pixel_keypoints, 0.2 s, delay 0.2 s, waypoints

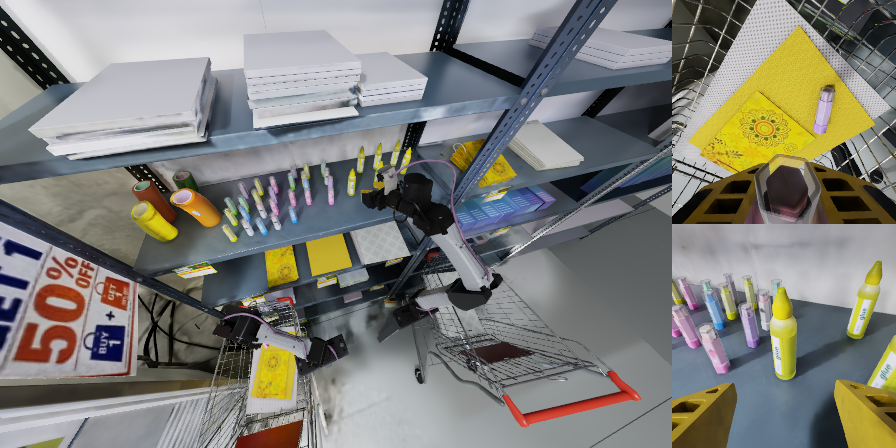R 120 -124 700, -63 -45 64, 77 -51 39, 62. L -371 592 1014, 1 63 78, 71 -56 44, 22. Camera 970, 0 -60 -80

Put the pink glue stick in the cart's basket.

R562467499527454501541441496 L428666605436671589432676596
